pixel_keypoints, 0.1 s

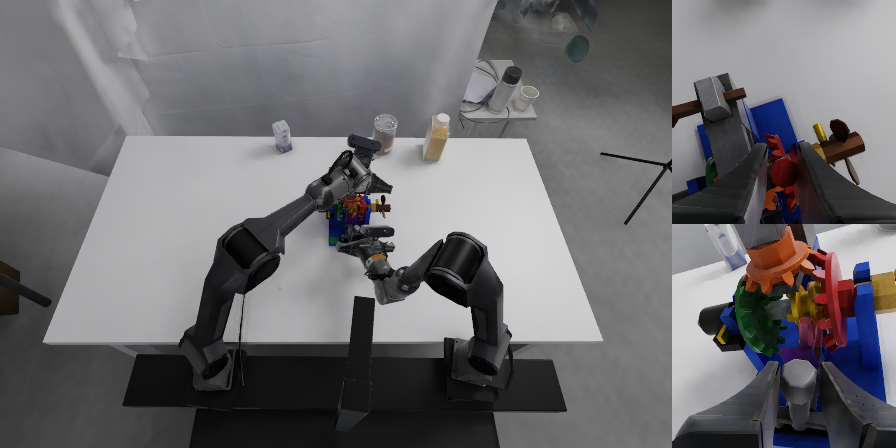R 57 16 996, -30 -58 75, 92 2 39, 23. L 71 -107 944, 18 -2 98, 93 31 -17, 15. Camera 927, 2 -52 -85

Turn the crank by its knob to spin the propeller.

R537552500514509502527509498 L522438489534445491524441490
